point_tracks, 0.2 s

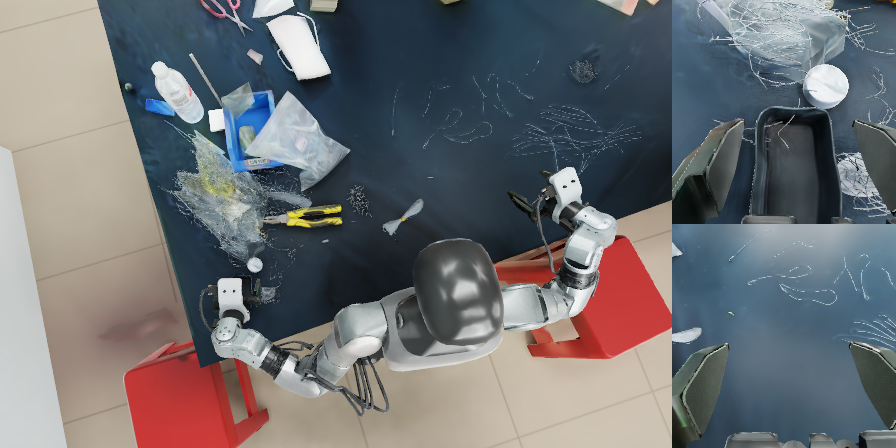R 418 -86 897, -44 -57 70, 86 -50 13, 82. L -226 141 993, 0 -59 81, 100 0 0, 72. Camera 1041, 1 -17 -99
0: (574.7, 215.3, 0.813)
1: (509.5, 196.1, 0.890)
2: (546.8, 173.3, 0.903)
10: (232.0, 321.8, 0.896)
11: (261.4, 282.9, 0.993)
12: (223.0, 282.8, 0.993)

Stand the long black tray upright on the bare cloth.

10: (233.1, 320.7, 0.906)
11: (262.0, 282.6, 1.003)
12: (224.2, 282.5, 1.003)
